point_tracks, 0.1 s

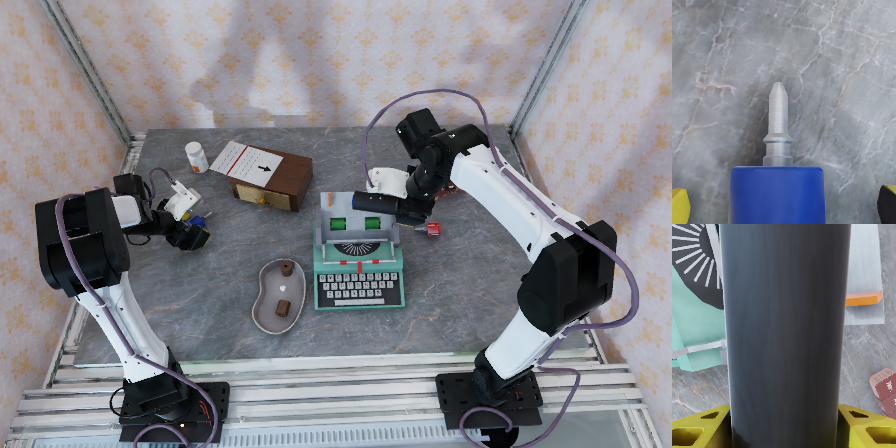R 142 -36 837, -17 33 93, 15 -92 36, 40. L -353 4 1014, 43 5 90, 74 56 -38, 78. Camera 866, 1 -56 -83
0: (426.4, 181.8, 0.726)
1: (403.1, 219.8, 0.826)
2: (405.8, 193.6, 0.848)
10: (155.7, 223.1, 0.906)
11: (207.4, 236.6, 0.996)
12: (183.8, 214.7, 1.033)

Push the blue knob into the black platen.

0: (407.8, 186.2, 0.729)
1: (385.7, 215.4, 0.837)
2: (385.9, 194.5, 0.849)
10: (155.7, 223.0, 0.906)
11: (207.4, 236.5, 0.996)
12: (183.7, 214.5, 1.032)
